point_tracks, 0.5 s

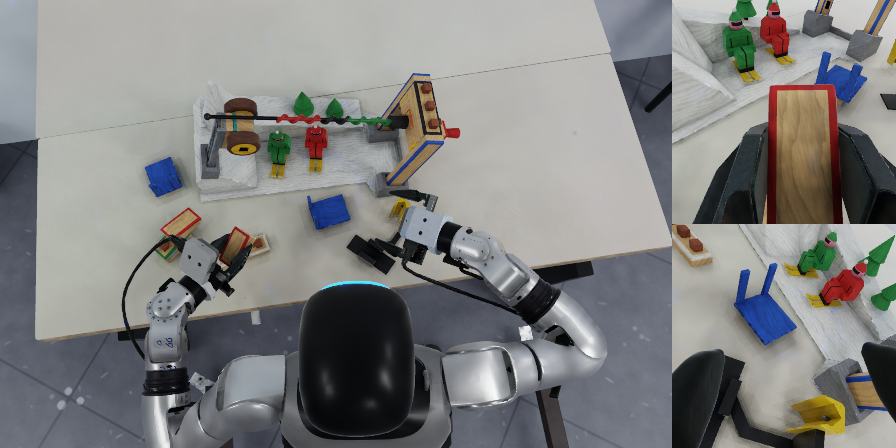R 85 -11 952, -80 -29 52, 33 -94 -1, 77. L -161 32 957, 58 -64 51, 81 53 -26, 31. Camera 1013, 0 -31 -95
0: (453.7, 239.5, 0.889)
1: (377.9, 245.2, 0.952)
2: (397.2, 190.0, 0.951)
10: (188.0, 294.0, 0.895)
11: (251.0, 251.8, 0.950)
12: (227.3, 235.2, 0.963)

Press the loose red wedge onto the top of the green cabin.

0: (454.3, 239.8, 0.889)
1: (378.7, 245.4, 0.953)
2: (398.3, 189.8, 0.952)
10: (115.1, 314.5, 0.886)
11: (179.7, 270.9, 0.952)
12: (162.7, 256.2, 0.954)
